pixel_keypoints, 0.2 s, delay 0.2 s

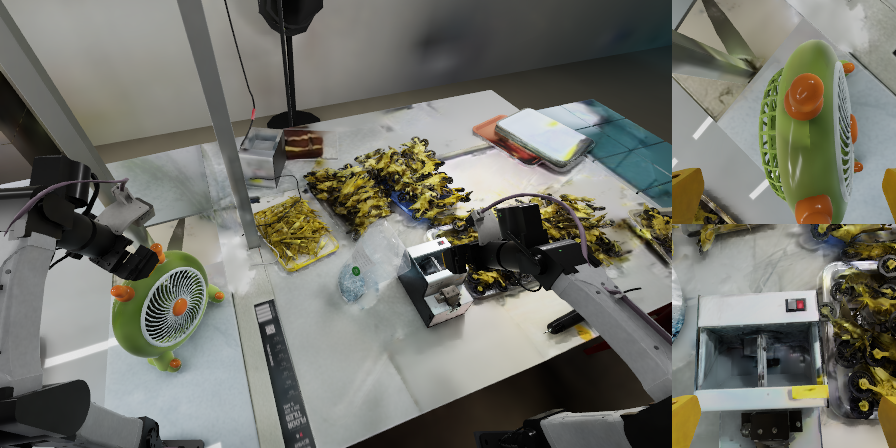R 313 68 778, -23 3 97, 95 -21 23, 93. L -408 55 637, -3 30 95, 88 45 -12, 94. Camera 852, 3 -65 -76

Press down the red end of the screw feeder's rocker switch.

R671555487612554491656538489 L249518500317563499269521500
